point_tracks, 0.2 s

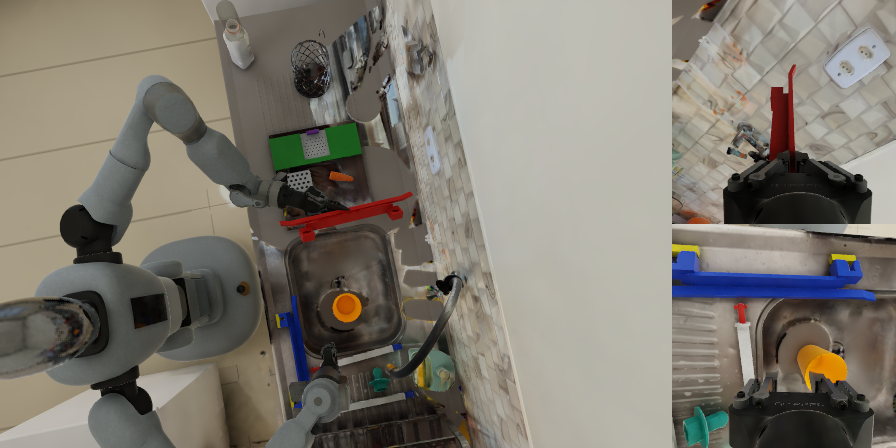R -8 366 1321, 7 -13 99, -18 -98 -12, 37. L 28 -37 1218, 95 22 -23, 2 -78 -63, 7. Camera 1456, 1 -9 -100
0: (329.7, 368.6, 1.202)
1: (334.9, 359.4, 1.324)
2: (331.4, 340.9, 1.318)
10: (304.7, 201.2, 1.246)
11: (346.8, 206.3, 1.210)
12: (346.4, 214.3, 1.227)

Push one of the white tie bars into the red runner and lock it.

0: (328.2, 373.2, 1.216)
1: (335.0, 366.7, 1.336)
2: (330.9, 348.4, 1.334)
10: (304.6, 200.6, 1.245)
11: (346.6, 206.2, 1.211)
12: (346.4, 212.2, 1.223)
